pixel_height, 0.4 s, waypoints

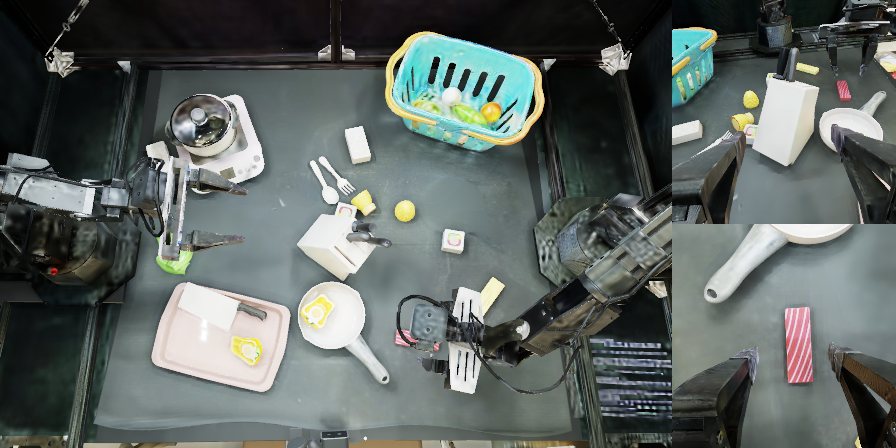R 145 846 94, -51 86 7, 18 2 98, 54. L -151 715 269, 97 22 -2, -3 5 -100, 68. Camera 903, 0 94 33, 100 0 0

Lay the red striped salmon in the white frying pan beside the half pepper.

R426338047501500498501 L239215189500500500500
